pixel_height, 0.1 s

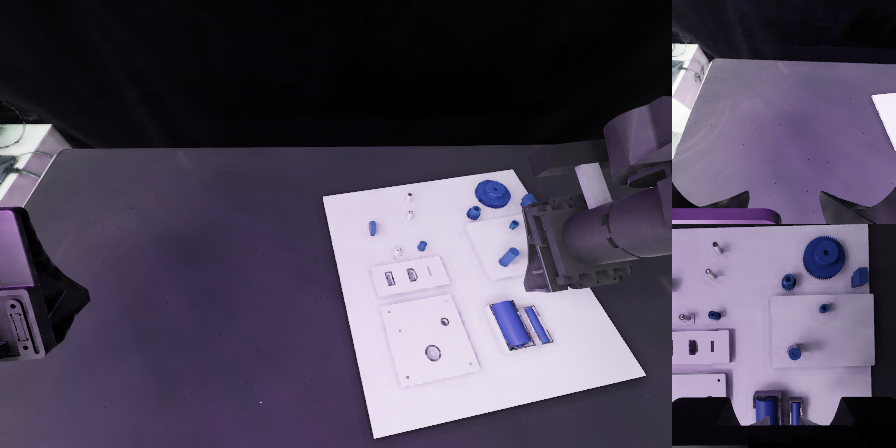R 274 397 168, -6 94 33, 99 1 17, 30. L -259 277 97, -8 68 73, 100 2 9, 73. Camera 491, 1 84 55, 100 -1 0

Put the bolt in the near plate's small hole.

R543247099526513503501 L032304214500500500501
